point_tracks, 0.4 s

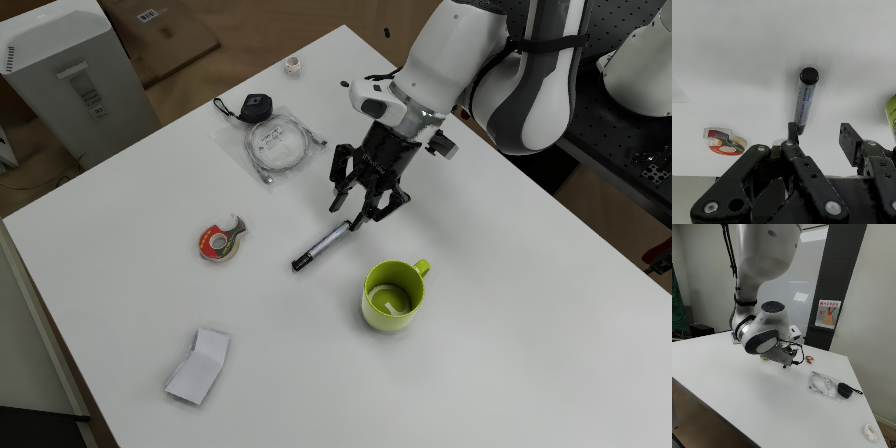R 17 -14 705, -45 72 52, 68 66 -33, 43. Camera 691, 0 -45 -89
0: (384.8, 153.9, 0.642)
1: (333.2, 202.4, 0.716)
2: (360.3, 228.2, 0.695)

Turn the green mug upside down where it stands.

0: (438.2, 156.0, 0.571)
1: (384.3, 204.8, 0.663)
2: (415.4, 233.7, 0.641)
